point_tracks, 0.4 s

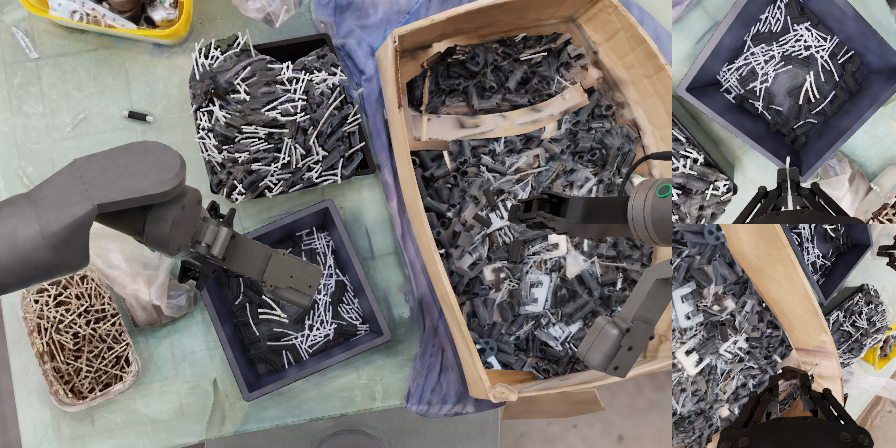R 186 -6 891, -56 0 83, -80 -26 -54, 19. L -122 33 977, 13 20 97, -39 91 -13, 2. Camera 1059, 0 -15 -99
0: (629.9, 217.3, 0.792)
1: (541.5, 223.2, 0.902)
2: (513.8, 212.6, 0.881)
10: (189.7, 234.3, 0.860)
11: (217.5, 264.9, 0.976)
12: (226.0, 245.6, 0.978)

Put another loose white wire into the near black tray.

0: (629.8, 217.6, 0.792)
1: (541.8, 223.5, 0.902)
2: (513.3, 212.5, 0.880)
10: (232.0, 278.5, 0.877)
11: (260.4, 302.3, 0.991)
12: (265.0, 284.4, 0.994)
